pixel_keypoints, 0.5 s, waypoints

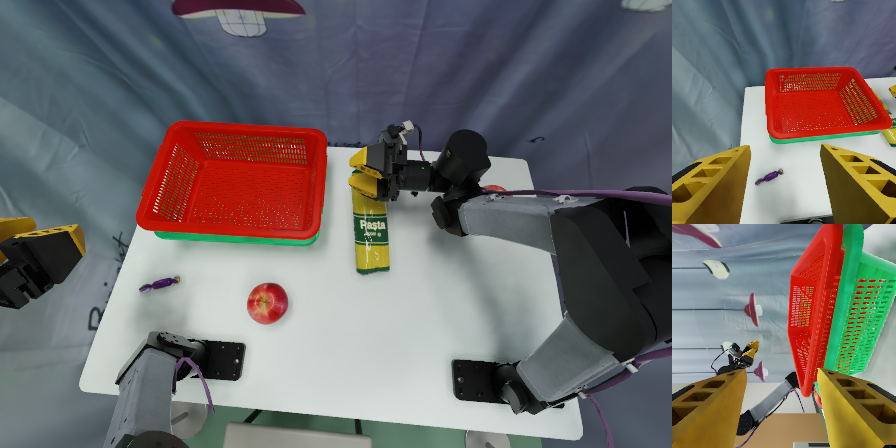R 36 -98 503, -99 -8 6, 3 34 94, 59. L -355 7 328, 14 -55 82, 99 13 -9, 59. Camera 612, -3 -34 -94

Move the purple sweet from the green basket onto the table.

R584429488520404482518441494 L105626500244514499183501500
